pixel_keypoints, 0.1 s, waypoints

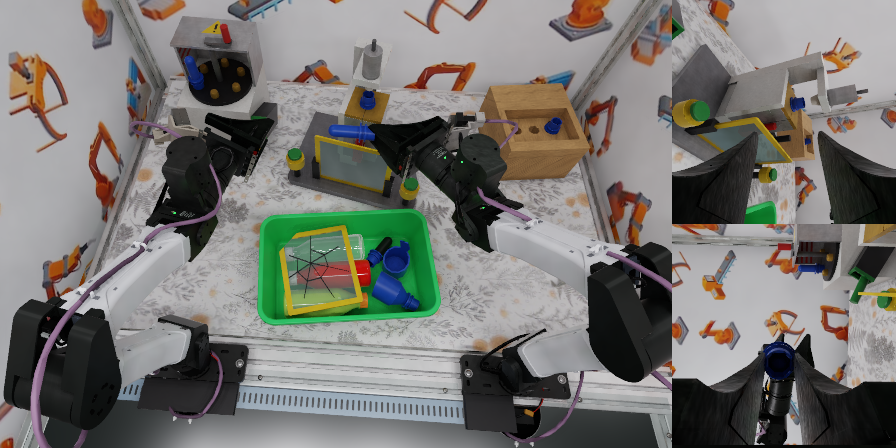R 75 -163 729, -62 -70 36, -2 47 88, 25. L -138 -171 763, 27 -80 54, 36 -44 -82, 53. Camera 850, 1 -47 -88

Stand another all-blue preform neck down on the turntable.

R589429498543354507541372492 L419454452442347429444392453
